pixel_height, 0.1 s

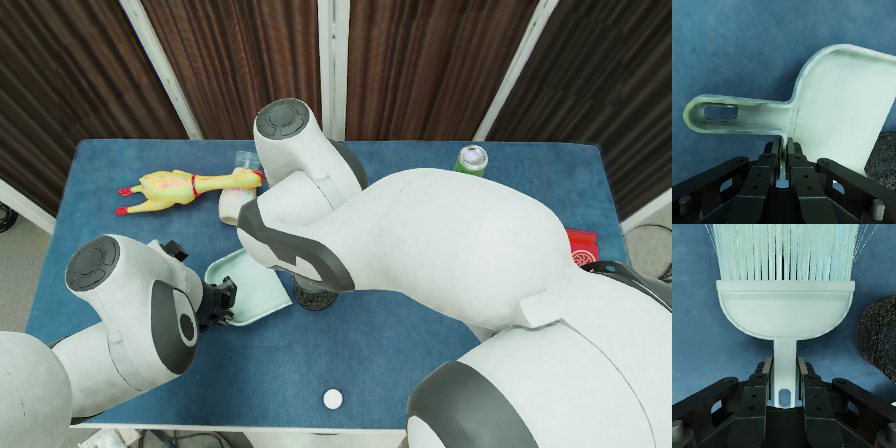R -67 816 343, 2 100 1, -8 1 -100, 19. L -207 810 158, 21 98 1, 73 -16 66, 5. Camera 873, -1 93 38, 100 1 0

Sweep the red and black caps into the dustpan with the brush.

R319219070499482503481 L208316073496489505495
